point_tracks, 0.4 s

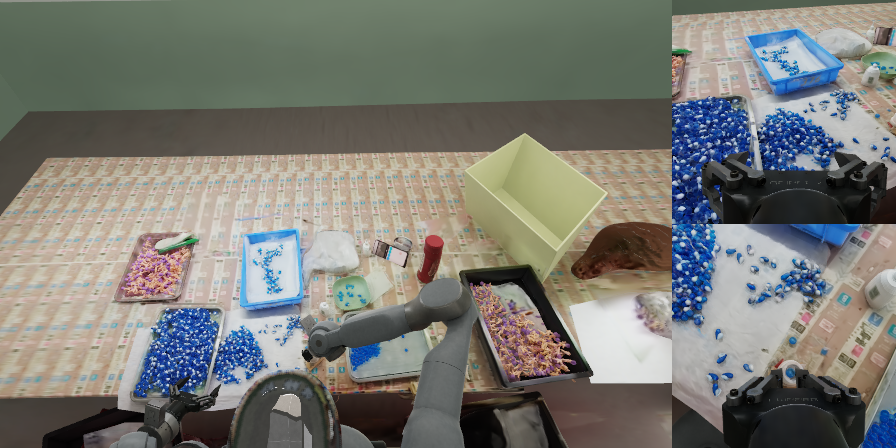R -85 449 1251, -19 45 88, 79 -46 40, 15. L -399 476 1101, 21 -19 96, 97 17 -18, 102. Camera 1297, 0 -66 -75
0: (316.3, 348.3, 1.146)
1: (307.3, 356.3, 1.244)
2: (315.6, 350.3, 1.258)
10: (181.1, 406.4, 0.986)
11: (223.8, 384.8, 1.090)
12: (187.8, 374.9, 1.112)

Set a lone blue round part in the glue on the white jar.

0: (315.9, 348.6, 1.148)
1: (306.6, 357.1, 1.245)
2: (316.1, 350.1, 1.261)
